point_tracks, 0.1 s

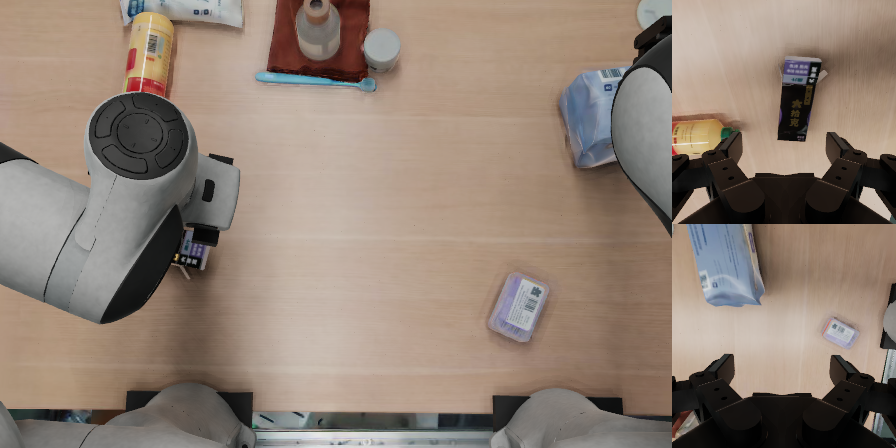R 292 -93 617, 0 20 98, 1 98 -20, 85. L -225 -15 768, -26 15 95, -15 97 -19, 75. Camera 900, -1 -19 -98
0: (704.6, 76.9, 0.500)
1: (629.4, 78.9, 0.628)
2: (640.3, 181.0, 0.607)
10: (148.2, 192.1, 0.653)
11: (142.8, 249.8, 0.759)
12: (158.9, 174.5, 0.777)

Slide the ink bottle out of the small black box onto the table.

10: (158.8, 213.3, 0.687)
11: (144.4, 262.2, 0.791)
12: (162.9, 190.0, 0.809)
